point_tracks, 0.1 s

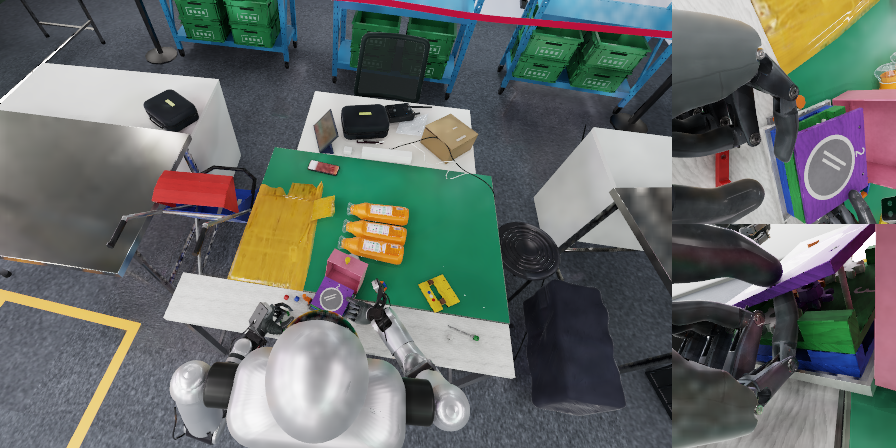R 44 301 1339, -88 -40 25, 9 38 92, 5, tips 24 112 102, 9 122 134, -4 97 79, -24 102 82, -45 98 76. L -164 331 1236, 98 -9 20, 16 92 -36, 18, tips 4 -108 113, -4 -126 140, -11 -95 78, -31 -98 78, -52 -94 71. Camera 1341, 3 -54 -84
0: (374.4, 313.0, 1.309)
1: (346.8, 298.6, 1.327)
2: (347.2, 299.7, 1.350)
3: (0.024, 0.112, 0.102)
4: (0.009, 0.122, 0.134)
5: (-0.004, 0.097, 0.079)
6: (-0.024, 0.102, 0.082)
7: (-0.045, 0.098, 0.076)
10: (258.5, 318.5, 1.212)
11: (292.3, 319.0, 1.229)
12: (291.1, 308.4, 1.243)
13: (0.004, -0.108, 0.113)
14: (-0.004, -0.126, 0.140)
15: (-0.011, -0.095, 0.078)
16: (-0.031, -0.098, 0.078)
17: (-0.052, -0.094, 0.071)

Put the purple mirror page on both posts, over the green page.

0: (374.4, 313.8, 1.313)
1: (346.9, 299.6, 1.335)
2: (347.2, 300.5, 1.353)
3: (0.024, 0.112, 0.103)
10: (258.5, 318.6, 1.212)
11: (292.3, 319.3, 1.229)
12: (291.0, 308.1, 1.244)
13: (0.005, -0.108, 0.112)
14: (-0.003, -0.125, 0.139)
